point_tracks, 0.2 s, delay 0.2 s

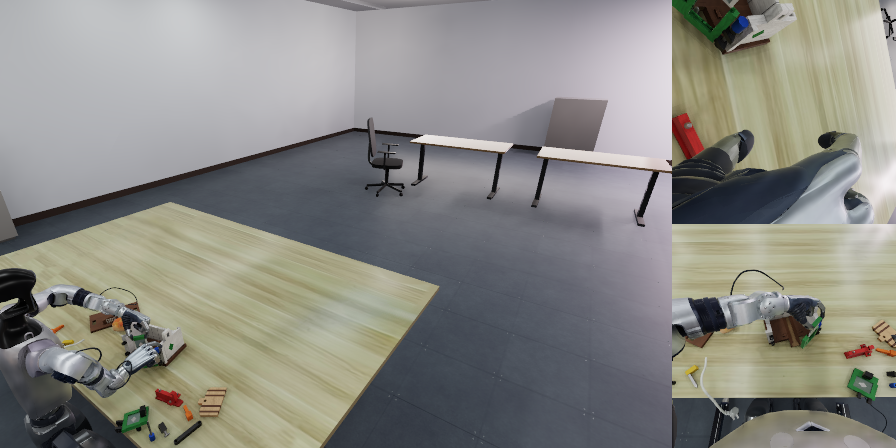R -607 439 1216, 15 26 95, 55 -83 14, 46, tips -1 66 137, 0 126 134, -11 81 87, -26 81 86, -39 85 77. L -742 426 1364, 20 92 -33, 97 -13 22, 37, tips 1 73 135, 0 125 135, 12 82 88, 27 82 88, 40 85 79. Camera 1109, 0 -91 -41
0: (130.2, 358.2, 1.102)
1: (149.1, 363.5, 1.212)
2: (161.1, 346.4, 1.221)
3: (-0.001, 0.066, 0.137)
4: (0.000, 0.126, 0.134)
5: (-0.011, 0.081, 0.087)
6: (-0.026, 0.081, 0.086)
7: (-0.039, 0.085, 0.077)
10: (137.9, 305.6, 1.403)
11: (146.8, 335.8, 1.370)
12: (130.3, 338.9, 1.357)
13: (0.001, 0.073, 0.135)
14: (0.000, 0.125, 0.135)
15: (0.012, 0.082, 0.088)
16: (0.027, 0.082, 0.088)
17: (0.040, 0.085, 0.079)

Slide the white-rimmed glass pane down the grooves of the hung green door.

0: (130.3, 358.1, 1.102)
1: (149.3, 363.2, 1.212)
2: (160.9, 346.5, 1.221)
4: (0.001, 0.126, 0.134)
5: (-0.011, 0.081, 0.086)
10: (138.9, 306.4, 1.408)
11: (142.8, 337.5, 1.371)
12: (137.0, 338.6, 1.366)
13: (0.001, 0.072, 0.135)
